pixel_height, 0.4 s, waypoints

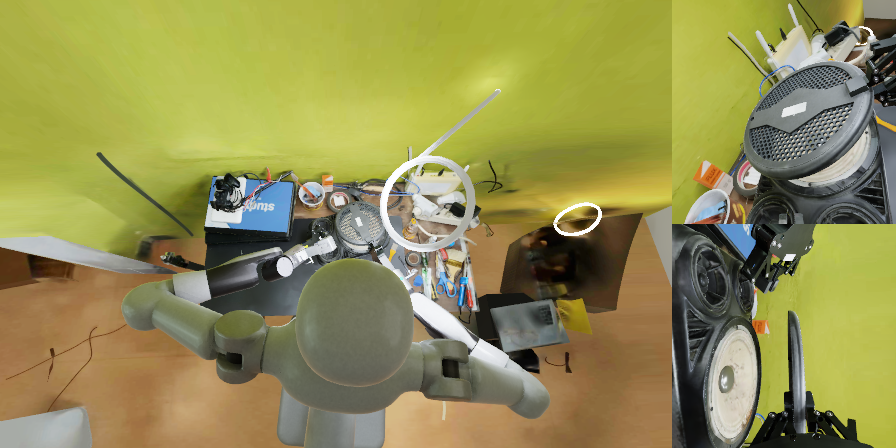R 125 1111 365, -50 16 85, -4 -99 16, 11. L -19 1153 401, 56 55 61, 47 40 -79, 7. Camera 1317, 1 93 36, 100 -1 0

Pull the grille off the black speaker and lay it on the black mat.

R367240215501498501489 L321235184529520501517
